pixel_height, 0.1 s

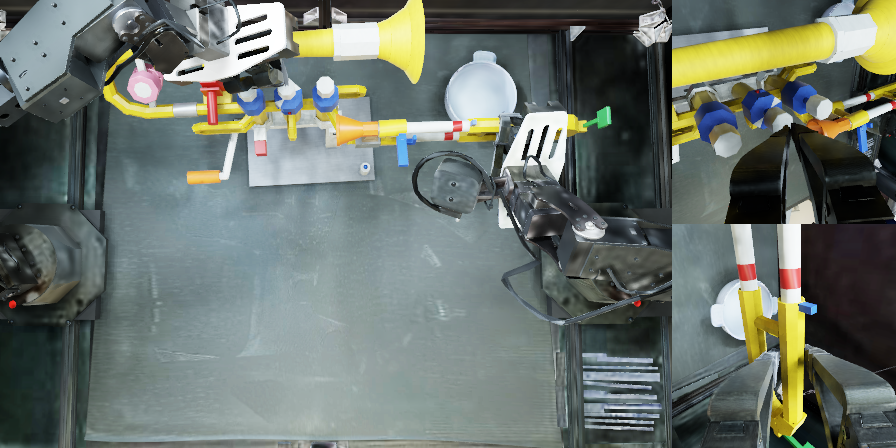R 223 595 170, -8 70 71, -2 -71 70, 18. L -56 551 213, 48 87 11, 87 -49 3, 0. Camera 857, 2 100 8, 100 -2 0

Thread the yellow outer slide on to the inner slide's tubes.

R509126260500501498482 L279079307500500500500
